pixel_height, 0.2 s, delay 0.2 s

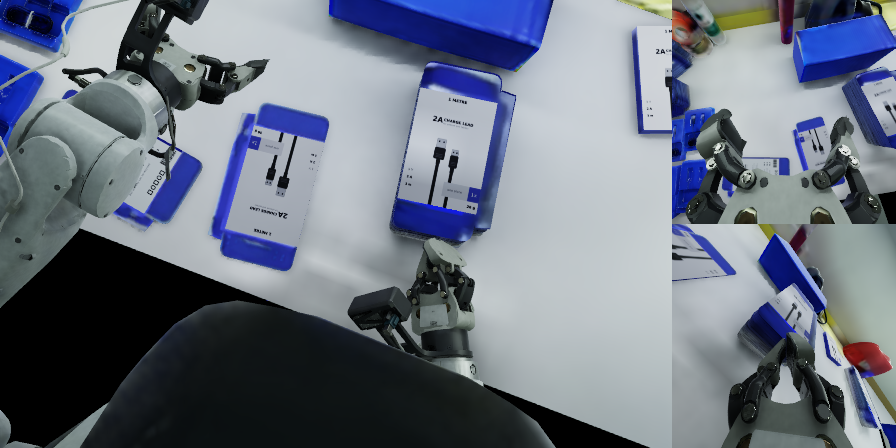R 125 952 119, -6 15 99, 71 -69 15, 0. L -137 814 338, 40 57 72, 87 2 -49, 120. Camera 1037, 0 99 15, 100 0 0

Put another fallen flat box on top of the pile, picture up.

R436262114485505525500
